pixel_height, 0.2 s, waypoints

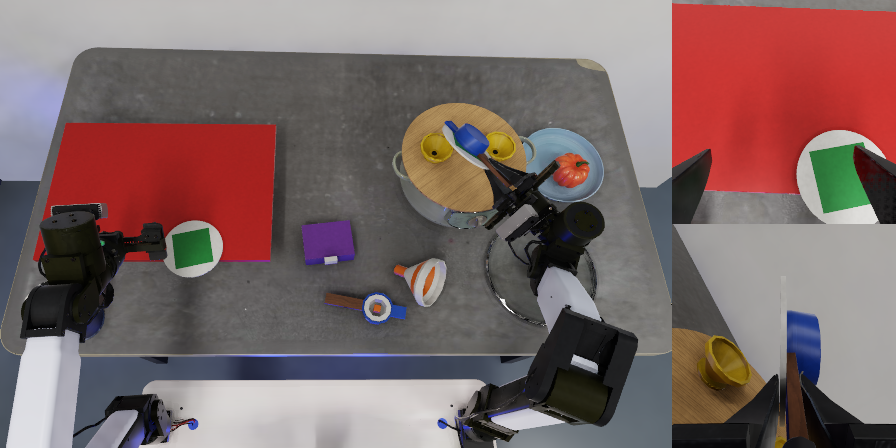R 301 752 430, -60 1 80, 51 -77 38, 11. L -325 751 298, -5 71 70, 100 0 8, 87. Camera 993, 3 92 38, 100 -3 0

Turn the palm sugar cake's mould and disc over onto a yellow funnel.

R505161242518493481489 L125230242500500500501
